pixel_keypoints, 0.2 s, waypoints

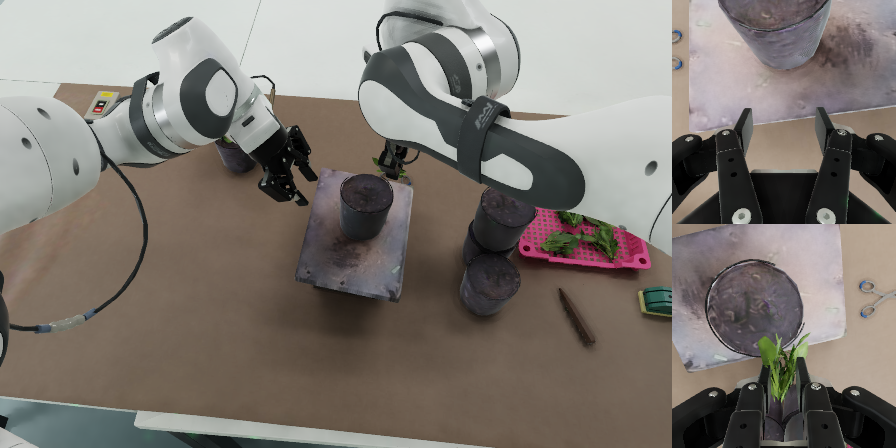R 98 -93 800, 0 54 84, 38 -78 50, 21. L -54 -63 872, 48 59 65, -28 81 -52, 55. Camera 864, -1 -55 -84

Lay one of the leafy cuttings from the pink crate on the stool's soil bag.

R544349498536438499542413497 L433380500463475499477423502
